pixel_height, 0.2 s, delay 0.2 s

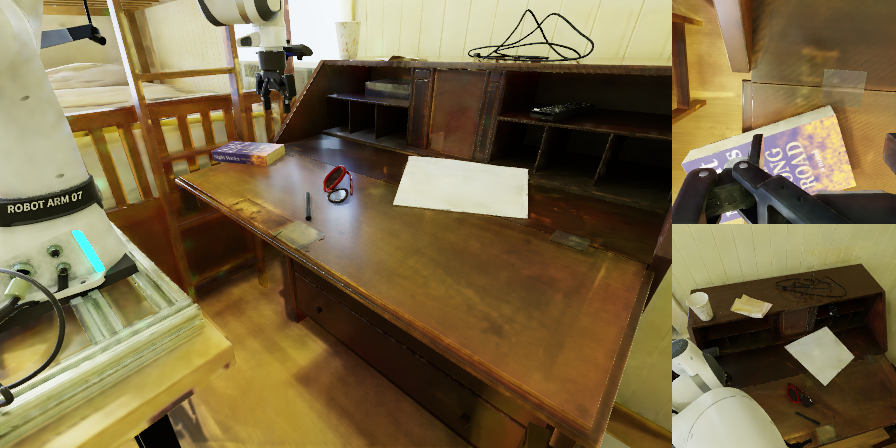R -180 179 1017, -1 100 0, 74 1 -67, 88. Camera 299, -1 49 87, 100 3 0

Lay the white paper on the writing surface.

R280111122500506496500
